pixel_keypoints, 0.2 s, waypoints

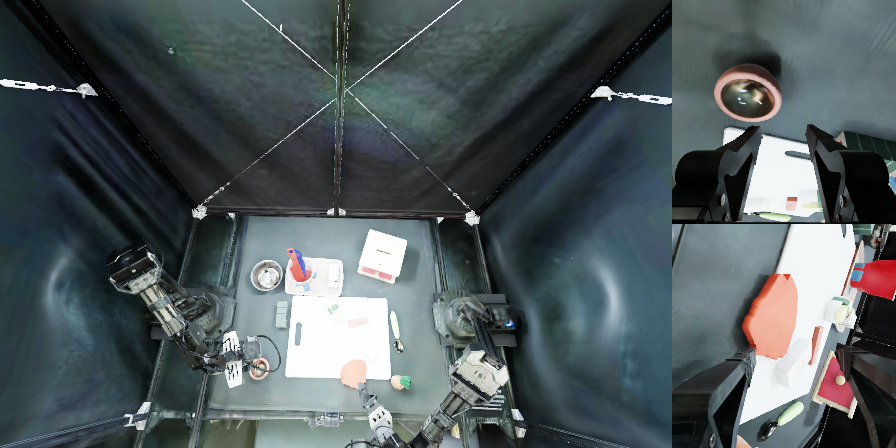R 87 531 923, -48 -38 79, -31 -77 -55, 62. L -275 436 949, 39 34 86, -27 -84 46, 36. Camera 1127, 2 -44 -90

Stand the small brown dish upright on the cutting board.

R550799500530757503524737497 L392707504416685507419717504
